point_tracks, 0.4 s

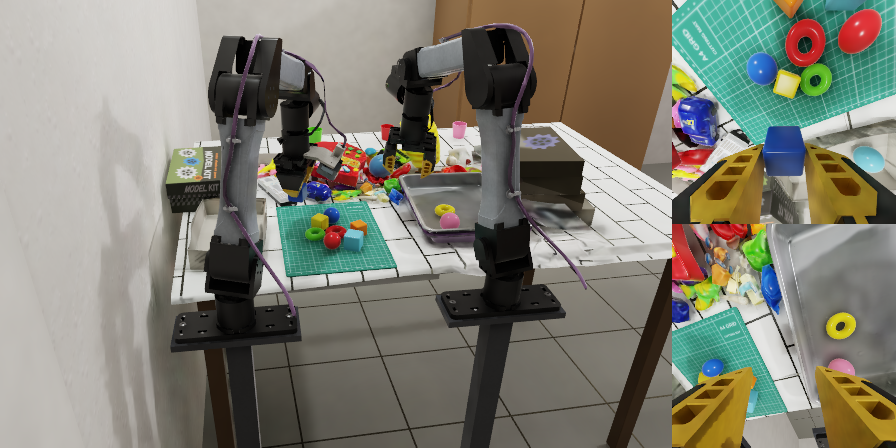R 159 -119 1240, -5 81 58, 98 14 -11, 57. L -83 -78 1207, 1 86 51, -28 49 -82, 33. Camera 603, 0 -88 -48
0: (414.9, 120.9, 1.170)
1: (390.3, 168.1, 1.244)
2: (424.9, 172.8, 1.235)
10: (295.3, 136.0, 1.145)
11: (293.7, 193.5, 1.185)
12: (302.0, 182.7, 1.229)

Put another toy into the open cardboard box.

0: (358.4, 122.5, 1.158)
1: (340.9, 173.1, 1.227)
2: (374.0, 178.4, 1.202)
10: (229.9, 130.4, 1.145)
11: (233.8, 184.9, 1.198)
12: (235.4, 180.8, 1.215)
